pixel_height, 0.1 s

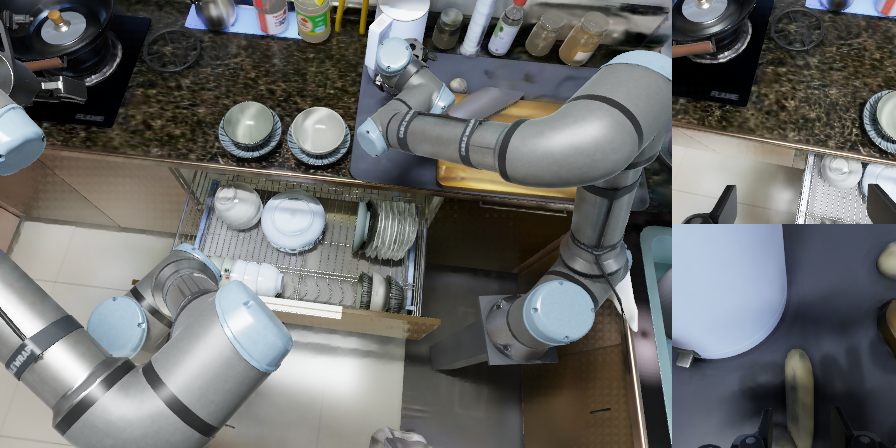R 187 985 775, 20 91 37, 88 0 -48, 43. L -488 636 494, -4 88 47, 100 1 6, 88. Camera 1050, 1 93 37, 100 -1 0

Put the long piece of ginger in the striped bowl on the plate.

R402099049500500500501 L058099415500500500501
